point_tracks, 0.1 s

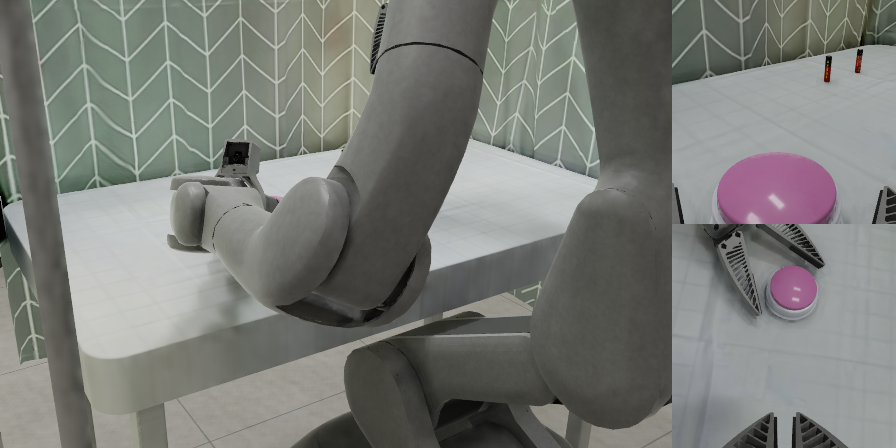R 72 -252 1176, -36 91 22, -64 -41 65, 9. L -107 -22 1153, 14 -2 99, 99 6 -14, 119. Camera 427, 1 -93 -36
0: (408.7, -4.2, 1.150)
1: (386.9, 70.6, 1.166)
2: (374.6, 65.8, 1.185)
10: (249.1, 210.6, 1.034)
11: (311.6, 212.9, 1.144)
12: (226.4, 207.9, 1.163)

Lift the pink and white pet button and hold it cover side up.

0: (413.4, -2.1, 1.151)
1: (386.4, 70.7, 1.169)
2: (378.4, 67.2, 1.183)
10: (248.8, 211.9, 1.037)
11: (311.0, 214.6, 1.147)
12: (225.9, 209.7, 1.166)
